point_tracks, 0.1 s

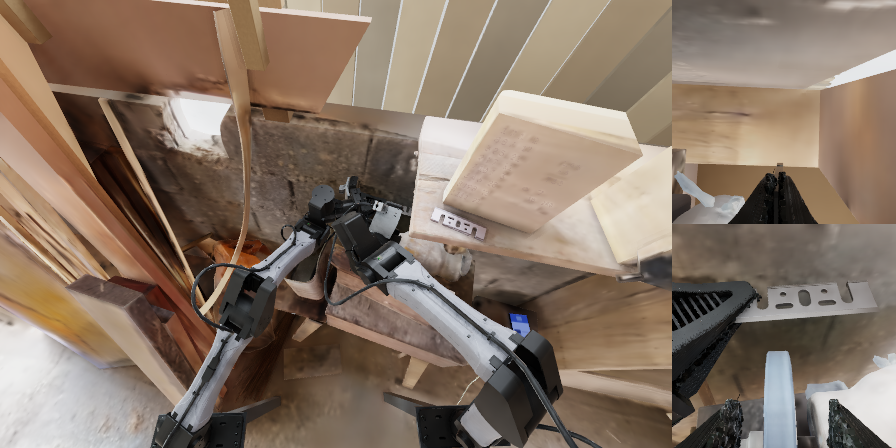R 124 7 688, 37 -39 85, 90 36 -23, 39. L 134 -62 760, 98 -20 10, -2 -53 -85, 4. Camera 785, 1 -50 -87
0: (372.3, 248.2, 0.586)
1: (373.2, 222.8, 0.695)
2: (394.6, 231.0, 0.681)
10: (342.0, 210.5, 0.748)
11: (383.2, 200.0, 0.750)
12: (382.1, 205.1, 0.770)

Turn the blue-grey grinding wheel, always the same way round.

0: (372.7, 247.8, 0.601)
1: (372.7, 222.8, 0.709)
2: (394.0, 230.0, 0.696)
10: (341.5, 213.6, 0.757)
11: (381.8, 202.4, 0.760)
12: (381.0, 206.3, 0.777)
